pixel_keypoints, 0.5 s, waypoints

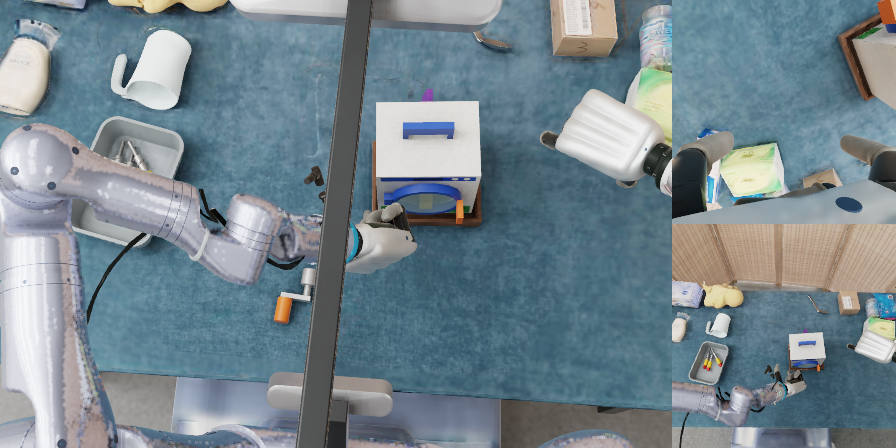R 321 -80 1056, 13 20 97, -85 -47 22, 84, tips 0 83 131, -9 156 140, -17 88 82, -34 80 76, -54 84 76. L 23 -26 1122, -24 -61 75, 63 49 60, 58, tips -8 89 133, 6 139 149, 12 80 78, 30 77 73, 48 81 67. Camera 1221, 0 -30 -95

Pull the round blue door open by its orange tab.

R769362500793436499712376501t500500500i500500500 L600608542597521526591477523t500503497i500496500m500500500
